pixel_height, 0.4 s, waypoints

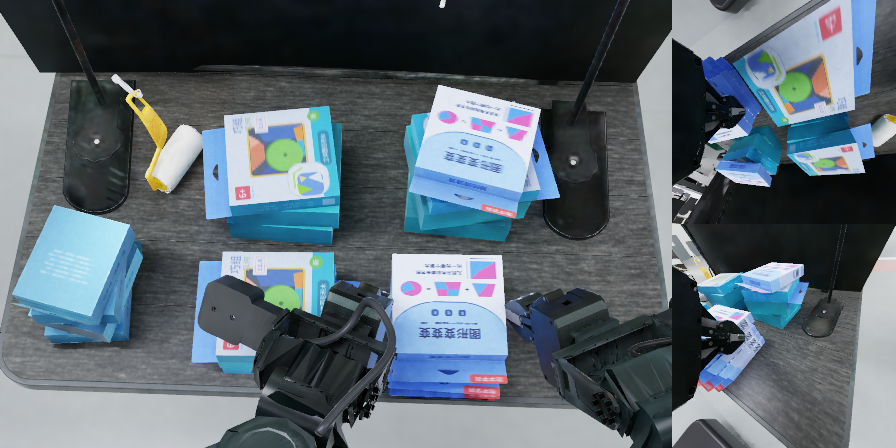R 189 814 285, -30 76 57, 27 64 -72, 0. L 43 815 291, 31 77 57, 27 -64 72, 0. Camera 907, 0 91 42, 100 0 0

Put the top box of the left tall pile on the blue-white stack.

R527313089500499500500 L371306090500501500500
